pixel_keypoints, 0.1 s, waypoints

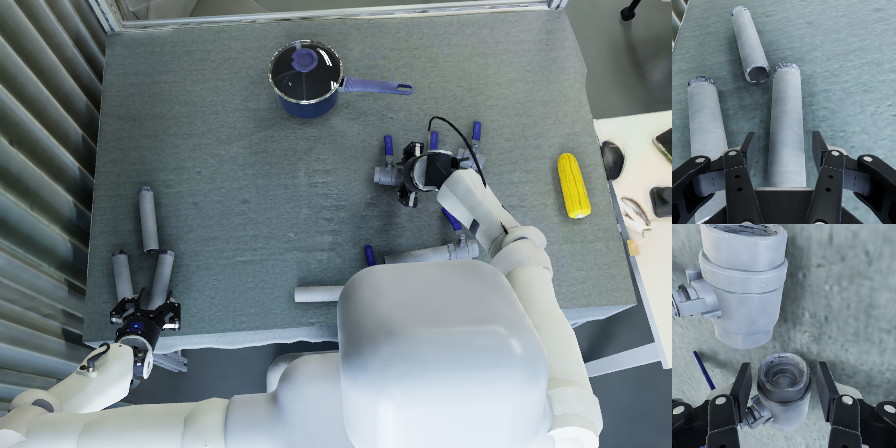R 146 -108 1360, -23 -3 97, -12 99 1, 52. L -383 150 1279, 0 -51 86, 99 12 7, 54. Camera 1277, -1 -33 -94

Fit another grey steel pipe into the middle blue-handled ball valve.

R582426503563419503561440503 L307658506331605504316602506
